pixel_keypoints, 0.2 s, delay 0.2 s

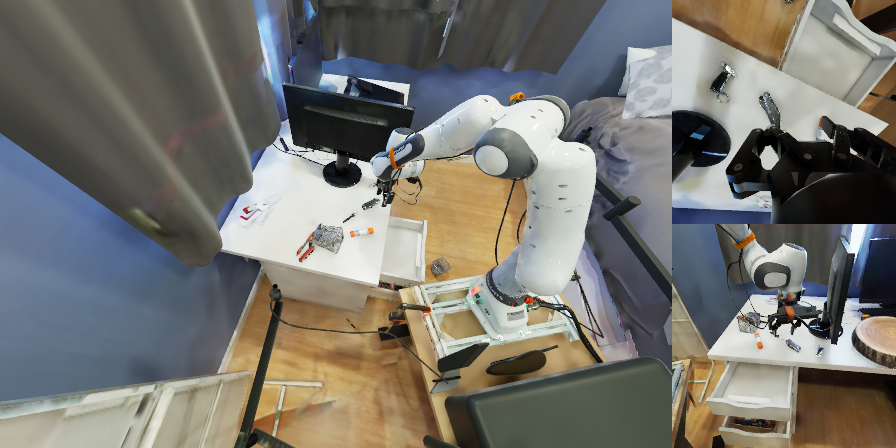R 203 -109 1199, -11 63 77, 19 77 -60, 73. Camera 1046, 0 -55 -84

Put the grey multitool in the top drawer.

R542431520534450516542468530
